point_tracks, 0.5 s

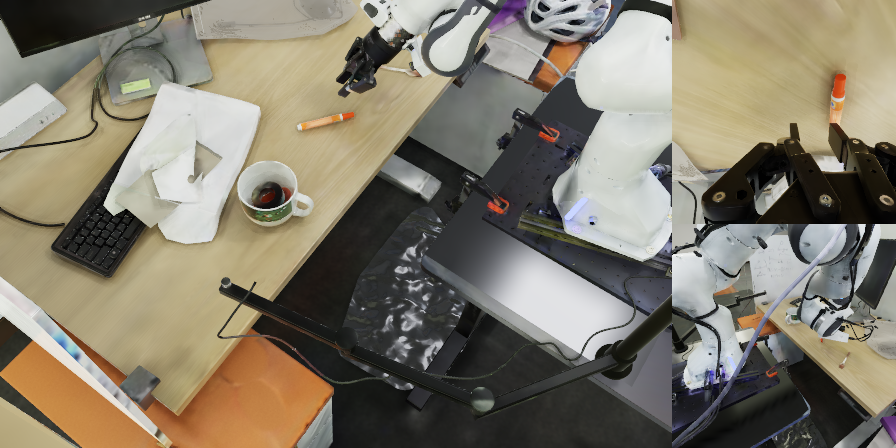R 17 -307 1471, -57 49 66, 11 84 -52, 36. Camera 1183, 0 -51 -86
0: (376.8, 49.7, 1.392)
1: (342.0, 76.2, 1.485)
2: (345.0, 94.8, 1.456)

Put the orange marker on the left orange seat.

0: (368.1, 52.6, 1.387)
1: (335.0, 79.9, 1.482)
2: (339.4, 99.1, 1.454)
